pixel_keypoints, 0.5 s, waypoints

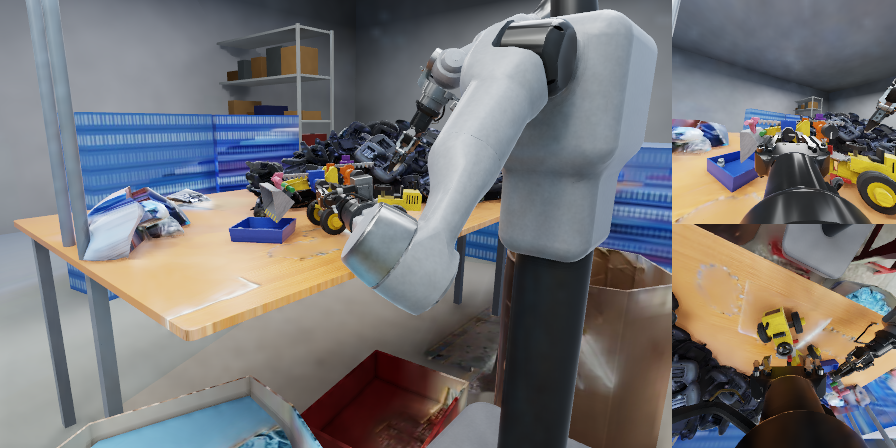R 158 -154 1205, -46 80 37, -37 21 -90, 63. L -32 -97 1091, -38 -38 84, 92 -19 33, 31. Camera 295, 0 -97 -23

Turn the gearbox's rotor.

R579360500560415503553420496 L507468500491442496484445505
